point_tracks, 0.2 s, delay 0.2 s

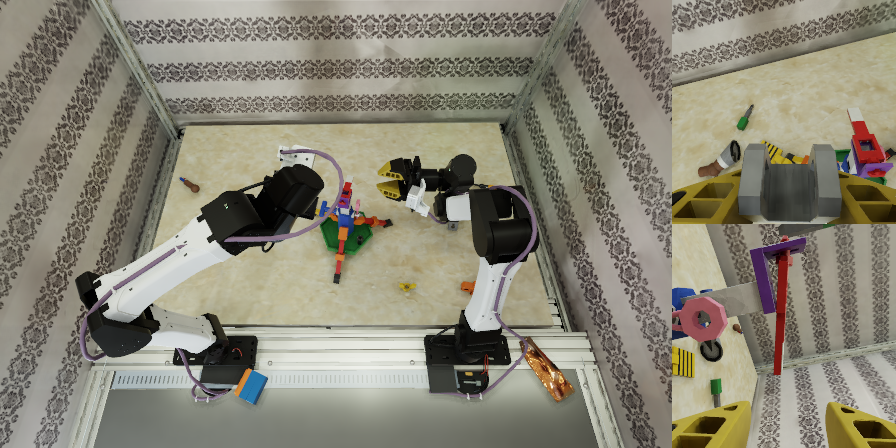R 116 -111 915, -100 -1 -1, 1 -69 -72, 39. L -74 -84 750, 15 -48 86, 97 25 -2, 34. Camera 966, -2 -49 -87
0: (431.4, 179.7, 0.916)
1: (381.8, 188.2, 0.937)
2: (384.3, 169.8, 0.894)
10: (283.6, 208.8, 0.647)
11: (312.3, 185.7, 0.750)
12: (286.6, 179.1, 0.751)

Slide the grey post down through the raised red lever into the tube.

0: (431.5, 182.3, 0.927)
1: (382.3, 189.4, 0.947)
2: (385.0, 171.2, 0.906)
10: (326.7, 174.0, 0.639)
11: (344.0, 151.6, 0.739)
12: (334.2, 150.1, 0.741)
